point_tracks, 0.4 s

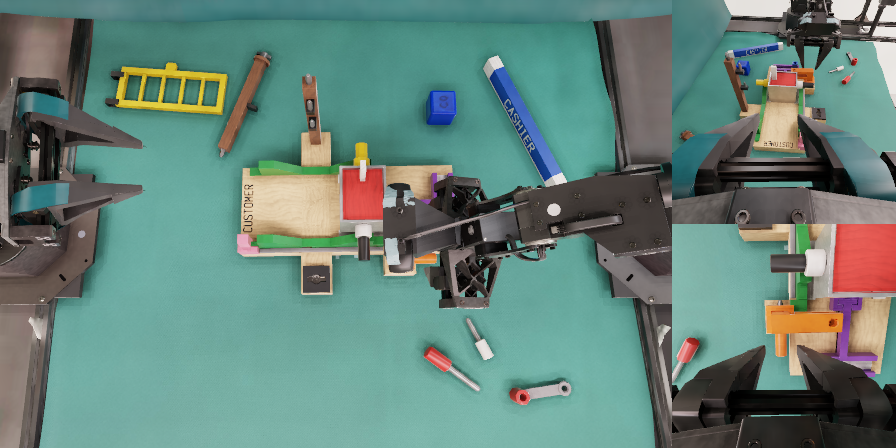R 126 39 603, -26 22 94, 0 -97 22, 30. L -204 -58 449, 93 -1 36, 9 97 -21, 40. Camera 673, 0 -22 -98
0: (482.0, 236.4, 0.490)
1: (432.1, 272.2, 0.597)
2: (430.5, 235.2, 0.608)
10: (-16.8, 160.0, 0.406)
11: (129.9, 194.4, 0.443)
12: (130.4, 137.4, 0.456)

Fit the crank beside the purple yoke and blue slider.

0: (498.4, 256.3, 0.477)
1: (456.9, 289.1, 0.588)
2: (442.5, 252.3, 0.595)
10: (-16.9, 160.1, 0.406)
11: (129.8, 195.0, 0.443)
12: (130.4, 137.3, 0.456)
